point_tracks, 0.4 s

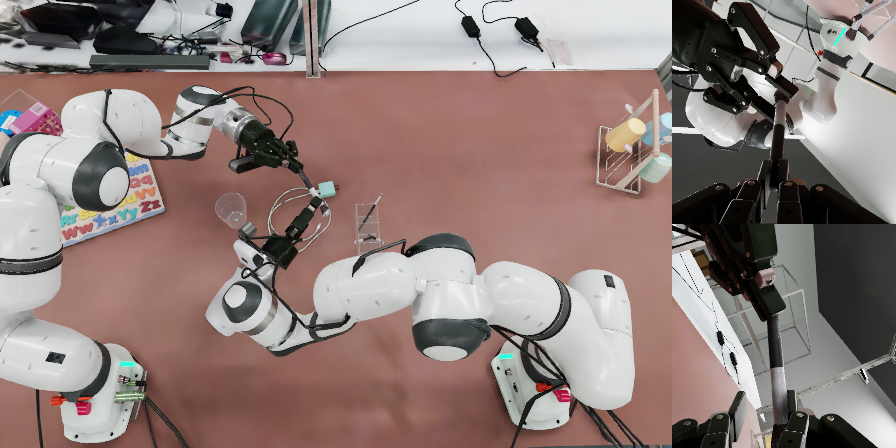R -49 -48 1088, 58 -79 23, 20 -14 -97, 39. L -93 -134 1089, 72 55 -41, 65 -34 68, 11. Camera 1220, 1 -43 -90
0: (284.7, 244.2, 1.061)
1: (313.4, 205.8, 1.117)
2: (317.3, 201.3, 1.059)
10: (262.8, 142.4, 1.138)
11: (301.0, 165.2, 1.099)
12: (291.7, 168.5, 1.078)

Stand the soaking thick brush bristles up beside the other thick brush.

0: (285.7, 242.7, 1.060)
1: (313.8, 203.8, 1.116)
2: (317.5, 199.1, 1.057)
10: (262.5, 143.2, 1.139)
11: (298.8, 167.1, 1.097)
12: (292.8, 169.2, 1.083)
